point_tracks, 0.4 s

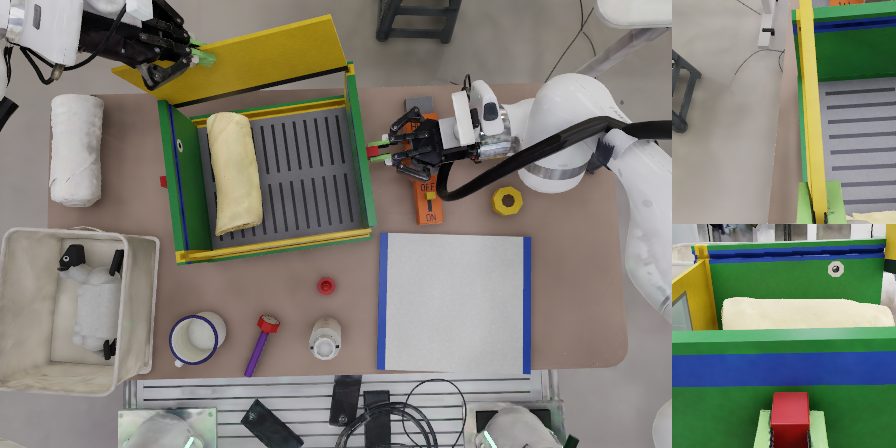R 70 -126 708, -99 15 7, -15 -99 6, 19. L -182 -234 555, 68 -4 73, 16 98 -9, 7. Camera 845, -1 -6 -100
0: (444.2, 141.1, 0.699)
1: (377.3, 163.4, 0.706)
2: (373.9, 141.5, 0.709)
10: (109.4, 26.7, 0.467)
11: (205.7, 63.6, 0.554)
12: (203.1, 44.9, 0.556)

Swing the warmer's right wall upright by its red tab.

0: (444.2, 141.1, 0.699)
1: (376.5, 158.0, 0.707)
2: (374.7, 146.9, 0.708)
10: (115.8, 32.8, 0.481)
11: (208.5, 65.4, 0.568)
12: (206.6, 51.7, 0.569)
